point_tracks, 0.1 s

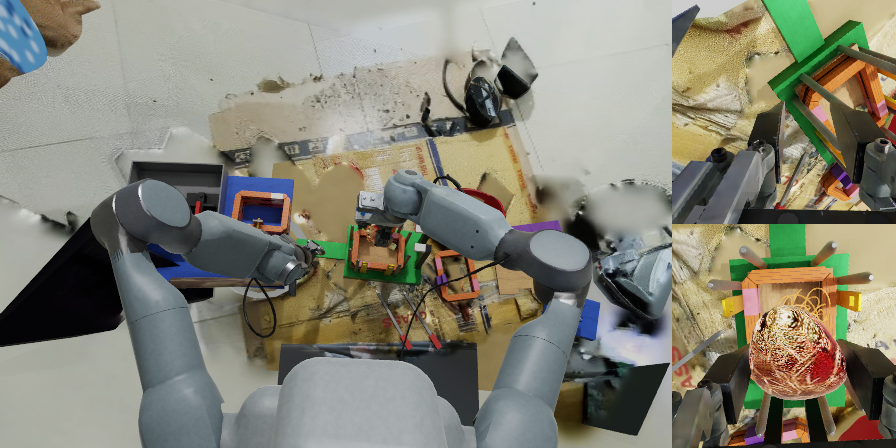R 111 28 1390, -13 31 94, 10 -94 33, 56. L -42 89 1375, 31 5 95, 52 -84 -13, 29. Camera 1518, 1 -33 -95
0: (387.1, 220.1, 1.277)
1: (376.3, 248.1, 1.377)
2: (378.3, 221.2, 1.402)
10: (303.3, 258.3, 1.261)
11: (324.9, 249.9, 1.372)
12: (315.2, 265.4, 1.378)

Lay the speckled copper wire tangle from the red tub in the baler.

0: (386.7, 228.5, 1.334)
1: (378.0, 247.8, 1.441)
2: (379.0, 235.6, 1.453)
10: (303.4, 258.3, 1.261)
11: (325.0, 249.8, 1.371)
12: (315.2, 265.5, 1.378)
